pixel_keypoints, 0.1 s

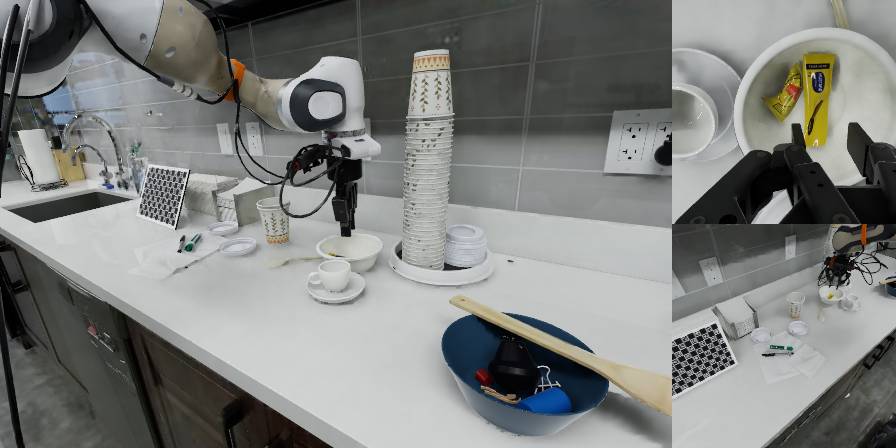R 25 9 778, 5 93 36, 25 -36 90, 36. Camera 361, -6 -94 -33

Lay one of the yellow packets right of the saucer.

R513429517513512514518501507
